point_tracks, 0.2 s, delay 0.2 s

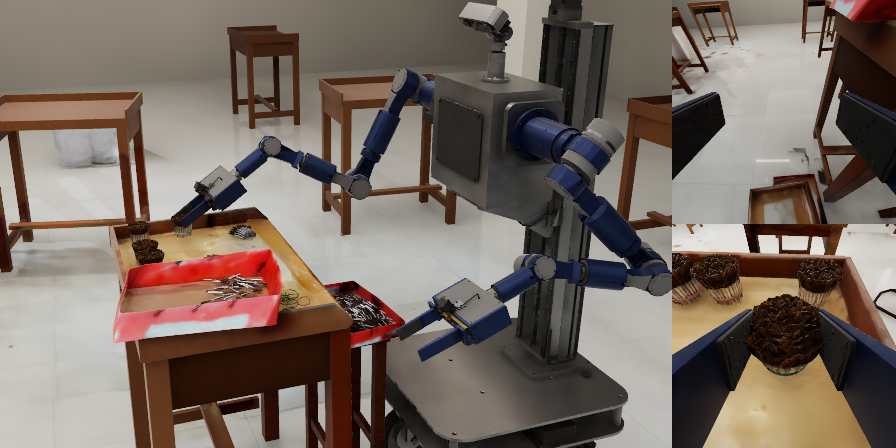R -401 -13 2053, -75 64 -15, -42 -30 86, 43. L 151 228 1509, -87 46 -19, -34 -28 90, 86. Camera 759, 0 -94 -34
0: (218.7, 189.9, 2.071)
1: (186.2, 222.5, 2.026)
2: (180.1, 215.4, 2.081)
10: (466.6, 312.2, 1.532)
11: (402.9, 331.1, 1.557)
12: (426.7, 354.1, 1.462)

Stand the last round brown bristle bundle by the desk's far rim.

0: (195.1, 197.0, 2.045)
1: (159.5, 227.3, 2.017)
2: (157.7, 225.0, 2.034)
10: (466.6, 312.1, 1.532)
11: (402.9, 331.1, 1.557)
12: (426.7, 354.1, 1.462)
